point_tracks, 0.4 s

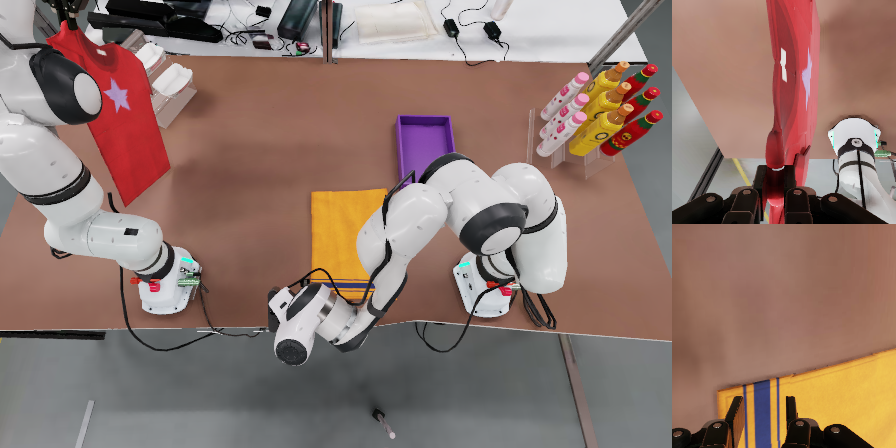R -88 211 1011, -1 -17 98, 0 -98 -17, 34. L -632 -475 746, -24 73 64, 97 24 10, 11. Camera 1088, 1 -36 -93
0: (305.3, 306.4, 0.893)
1: (308.7, 298.2, 1.016)
2: (308.5, 282.1, 1.007)
10: (50.9, -42.2, 0.670)
11: (74.7, 24.3, 0.748)
12: (60.7, 20.3, 0.745)

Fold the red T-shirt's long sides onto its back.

0: (304.8, 311.7, 0.856)
1: (308.4, 302.8, 0.979)
2: (308.2, 286.1, 0.970)
10: (51.0, -42.3, 0.670)
11: (72.4, 23.6, 0.747)
12: (63.2, 21.0, 0.745)
